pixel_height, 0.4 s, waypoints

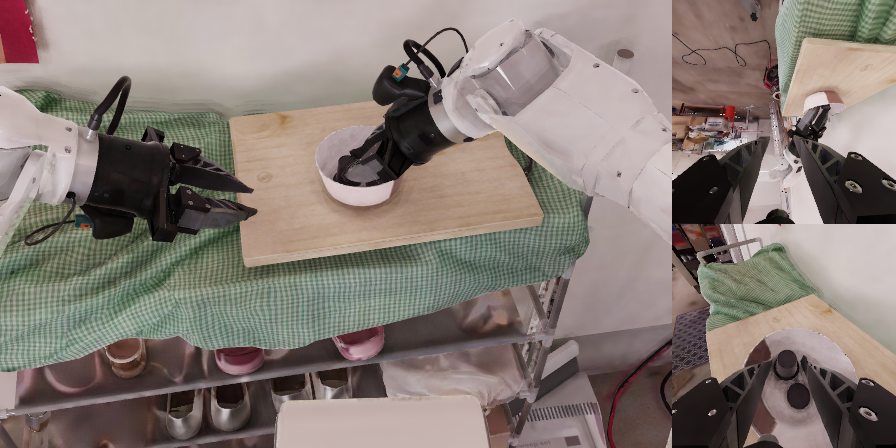R 26 718 749, -66 71 24, 36 3 93, 39. L -106 620 601, 85 48 21, -24 0 97, 38. Camera 1083, -1 74 67, 100 1 0

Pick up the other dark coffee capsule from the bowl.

R351169353500500500500 L240195463500500500501
